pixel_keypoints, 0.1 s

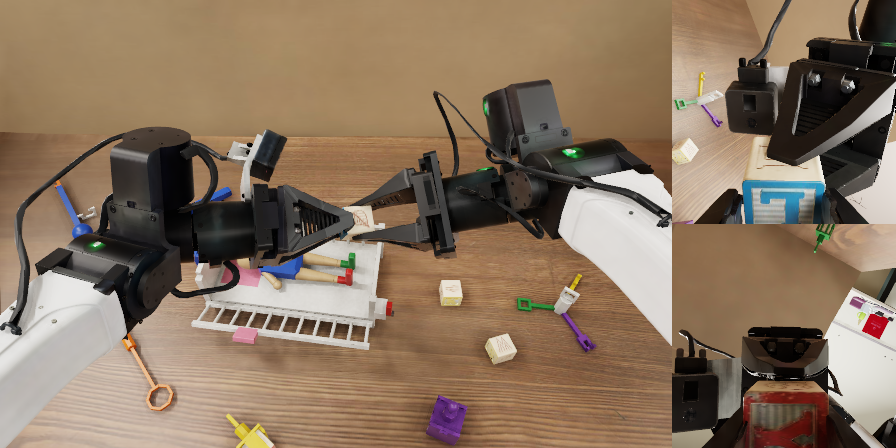R 28 -2 518, -95 18 24, 13 97 -22, 29. L 0 0 514, 96 -6 27, 25 -26 -93, 30. Camera 703, -4 -60 -80

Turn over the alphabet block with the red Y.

R641464500524469499529525502 L384511500504493512496507489
